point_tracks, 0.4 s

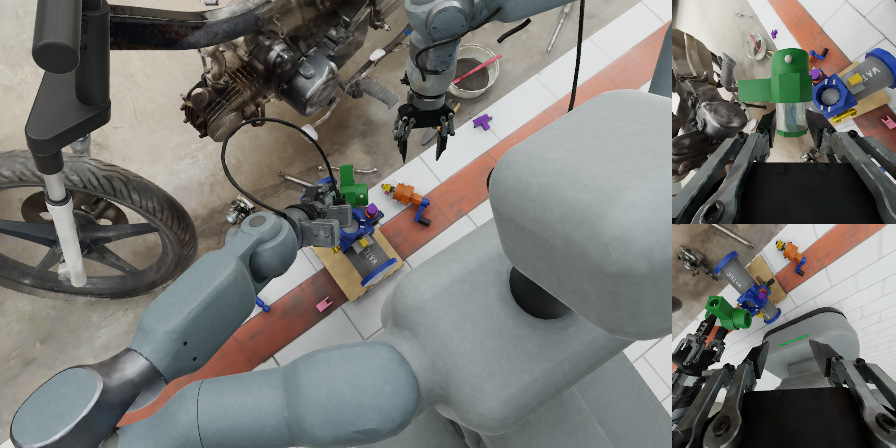R 156 -123 986, 3 65 76, 100 -8 2, 60. L -4 -54 1086, 34 -30 89, 7 95 30, 38. Camera 1376, 0 -25 -97
0: (426.8, 103.9, 0.895)
1: (399.1, 158.9, 0.985)
2: (442.2, 155.6, 0.987)
10: (310.9, 214.1, 0.980)
11: (334.8, 210.9, 1.095)
12: (332.7, 183.1, 1.078)

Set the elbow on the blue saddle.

0: (426.8, 103.9, 0.895)
1: (399.1, 158.9, 0.985)
2: (442.1, 155.6, 0.987)
10: (319.6, 209.7, 0.965)
11: (348.6, 197.5, 1.069)
12: (353.2, 189.8, 1.058)
